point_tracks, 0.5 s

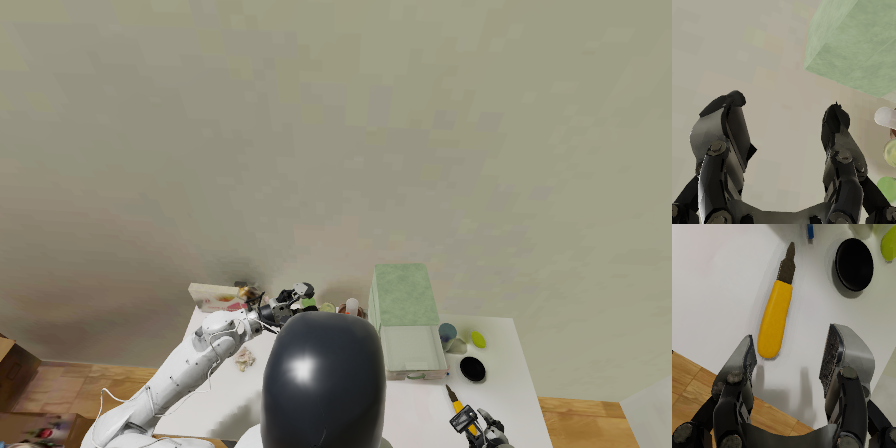R 395 563 990, -9 -3 100, 76 -65 4, 56. L -66 205 952, 91 -29 31, 14 89 43, 58. Camera 1198, 1 -69 -72
0: (497.9, 450.7, 0.870)
1: (464.9, 431.2, 0.988)
2: (484.7, 412.9, 0.992)
10: (269.5, 315.2, 0.915)
11: (314.3, 310.1, 0.969)
12: (309.4, 287.3, 0.935)

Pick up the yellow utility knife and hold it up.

0: (496.8, 437.1, 0.883)
1: (463.0, 430.4, 0.992)
2: (486.2, 414.5, 1.007)
10: (282.3, 309.7, 0.908)
11: (327.2, 311.1, 0.952)
12: (327.9, 295.1, 0.908)
